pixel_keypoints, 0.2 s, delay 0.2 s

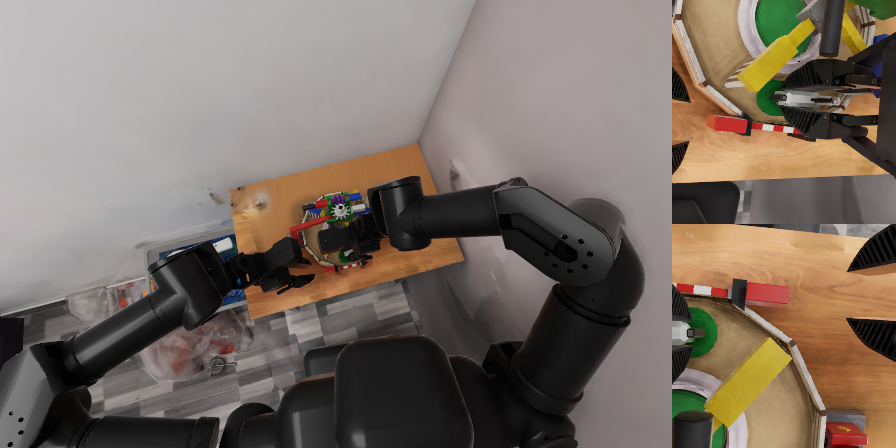R 37 79 865, -24 38 89, -30 -90 31, 15. L -75 122 812, 58 12 81, 31 88 -36, 24. Camera 908, -1 -31 -95

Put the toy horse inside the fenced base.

R526522510513549511511540506 L437571500474585498469557502
